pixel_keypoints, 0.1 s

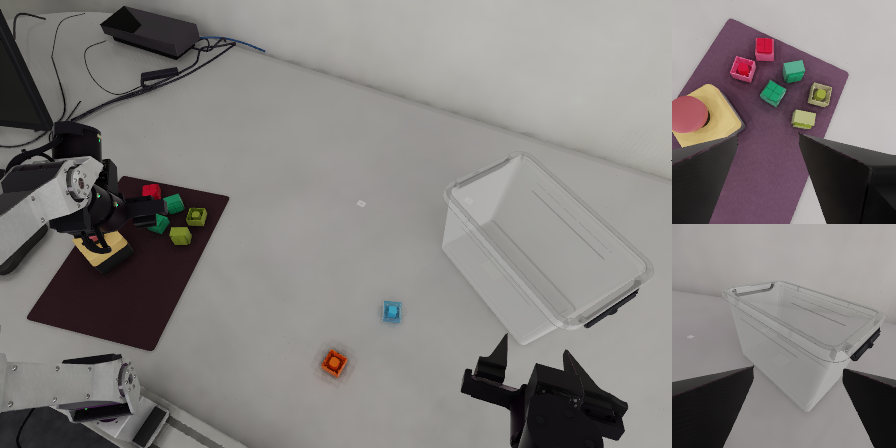R 256 162 538, 34 -50 79, 94 21 -27, 72. L -355 0 722, -10 18 98, 98 -16 13, 52. Camera 729, 0 -56 -83

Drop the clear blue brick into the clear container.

R653738582616651588676668604 L236504442296505455247521450
